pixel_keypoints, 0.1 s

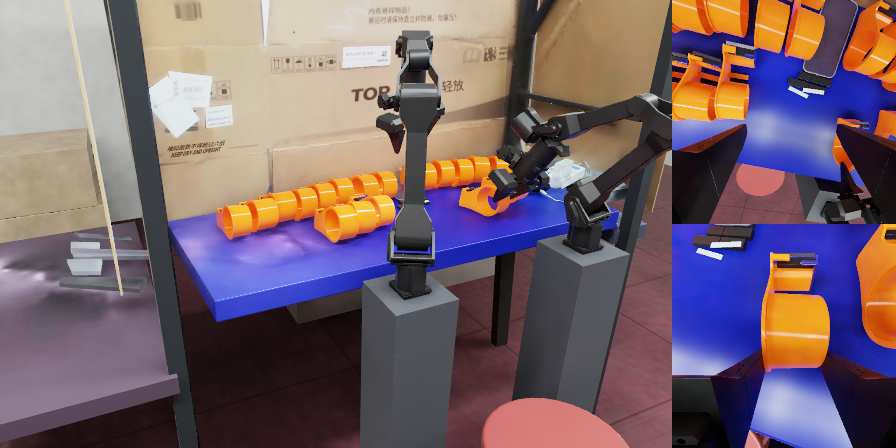R 424 -67 1410, -41 63 66, 79 -13 61, 44. L 182 -197 1360, 1 85 52, 75 -35 56, 86. Camera 573, -1 -91 -41

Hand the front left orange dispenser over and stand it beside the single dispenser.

R695412500659463503672459498 L576310500586373499560389502
